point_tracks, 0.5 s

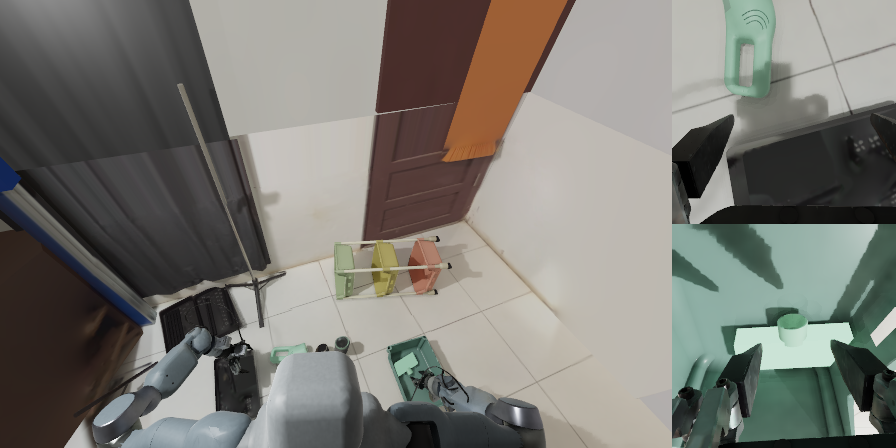R 394 749 1351, -24 26 94, -89 33 -32, 53. L -394 632 1261, 50 58 64, 6 72 -69, 97. Camera 1550, 1 -70 -72
0: (429.0, 381.9, 1.239)
1: (421.2, 371.3, 1.363)
2: (409.5, 378.9, 1.340)
10: (231.4, 353.5, 1.184)
11: (248.8, 374.5, 1.221)
12: (252.9, 347.5, 1.302)

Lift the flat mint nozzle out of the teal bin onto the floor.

0: (425.5, 379.8, 1.269)
1: (418.3, 369.6, 1.393)
2: (406.9, 376.8, 1.370)
10: (231.4, 353.4, 1.184)
11: (248.8, 374.5, 1.221)
12: (252.8, 347.5, 1.302)
